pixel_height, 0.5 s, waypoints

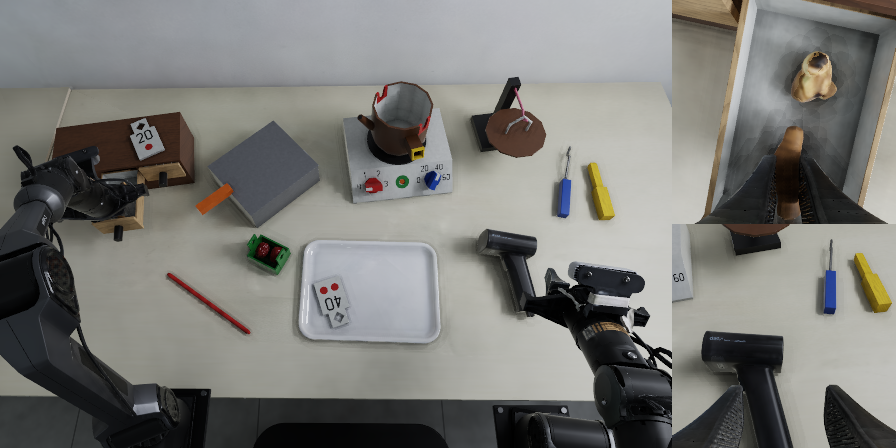R 333 678 210, 11 62 78, 99 0 -14, 45. L -451 782 391, -9 96 26, 95 0 32, 14. Camera 855, -3 91 41, 100 3 0

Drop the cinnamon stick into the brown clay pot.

R567279177500500500501 L140157139517520505497
